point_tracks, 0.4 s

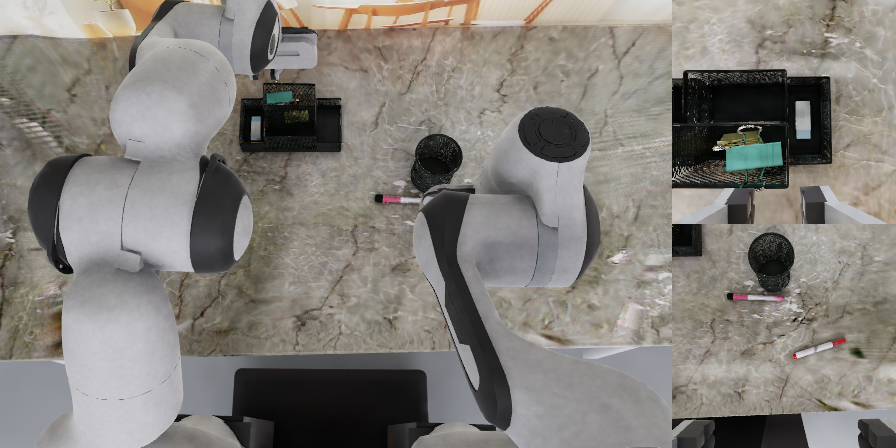R 213 1 862, 0 32 95, 100 1 0, 78. L -133 -280 1133, 1 36 93, -100 1 1, 24. Camera 1126, 0 -32 -95
0: (509.4, 193.4, 0.748)
1: (452.1, 224.2, 0.862)
2: (521.4, 224.6, 0.862)
10: (255.7, 31.4, 1.021)
11: (252.5, 73.7, 1.133)
12: (276.1, 73.4, 1.132)

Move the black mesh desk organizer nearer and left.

10: (253.2, 41.0, 1.010)
11: (248.3, 79.4, 1.124)
12: (274.2, 79.7, 1.125)
